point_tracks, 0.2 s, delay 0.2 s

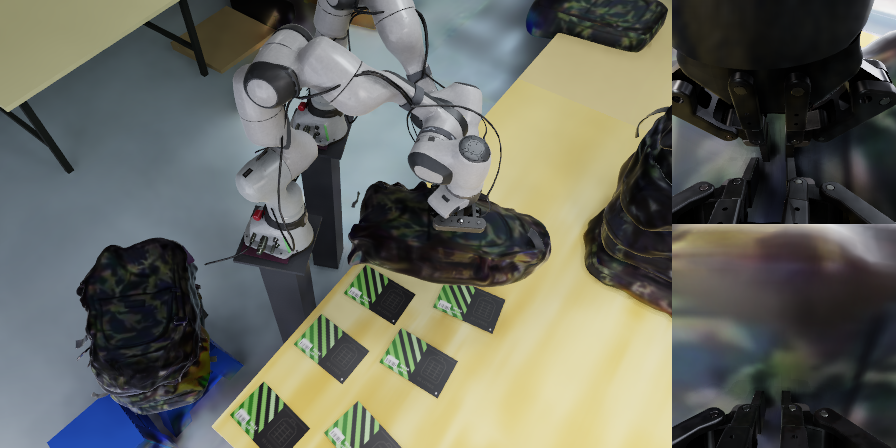R 315 3 1378, 6 47 88, -99 -9 11, 16. L 322 -20 1389, -5 96 26, -99 -8 11, 26. Camera 1517, -4 -58 -81
0: (458.3, 202.9, 1.272)
1: (458.0, 225.5, 1.377)
2: (444.6, 224.4, 1.380)
10: (457.8, 173.5, 1.357)
11: (444.5, 216.0, 1.392)
12: (461.5, 217.3, 1.386)

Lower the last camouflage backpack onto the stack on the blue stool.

0: (455.4, 196.1, 1.270)
1: (452.5, 222.8, 1.369)
2: (445.0, 222.1, 1.372)
10: (455.3, 168.5, 1.372)
11: (435.4, 210.3, 1.403)
12: (464.5, 213.1, 1.394)
